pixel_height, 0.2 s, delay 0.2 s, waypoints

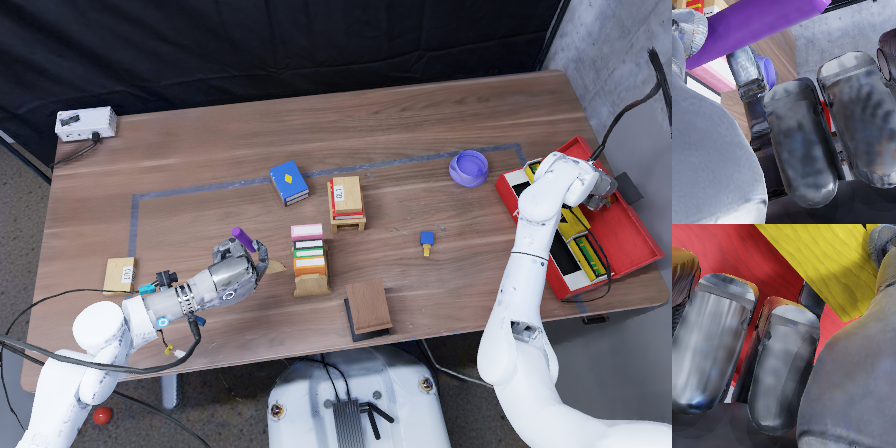R 535 936 509, 5 98 -17, -95 -1 -31, 28, tips -52 -147 238, -49 -184 239, -25 -147 137, -3 -149 134, 15 -155 126. L -170 808 346, 3 30 95, 94 -34 8, 14, tips -66 156 224, -70 181 226, -35 153 129, -16 156 127, 5 164 120. Camera 1038, 0 90 44, 100 0 0

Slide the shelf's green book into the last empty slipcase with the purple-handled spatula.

R575192154501499498472t500500500i500500500 L247246230500499500486t499499501i500499500
